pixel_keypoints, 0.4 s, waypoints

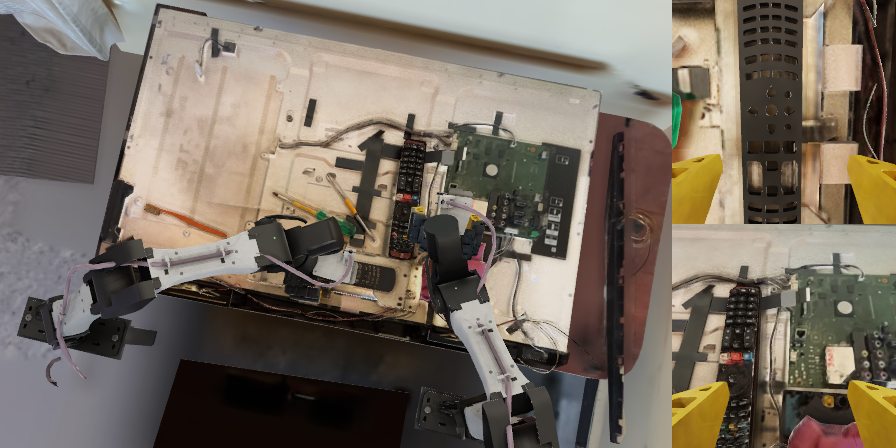R 206 -16 1372, 10 -58 81, 99 13 -3, 79. L -30 89 1427, 34 27 90, -19 96 -21, 84. Camera 1471, 0 -18 -98

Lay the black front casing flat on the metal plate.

R610545500581481500637492499 L437527450461591453472507453
